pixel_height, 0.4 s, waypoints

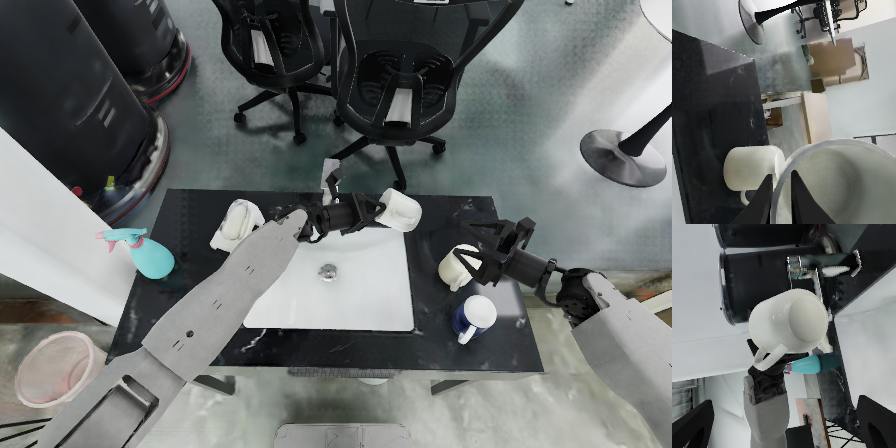R 265 568 323, -79 17 59, 10 98 -14, 88. L 115 619 431, 89 26 38, 34 -92 -17, 11. Base. Head 0 58. Camera 819, 2 85 53, 100 -2 0

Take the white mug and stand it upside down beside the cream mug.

R432242241499497506501 L368218200484485479489 B500500500
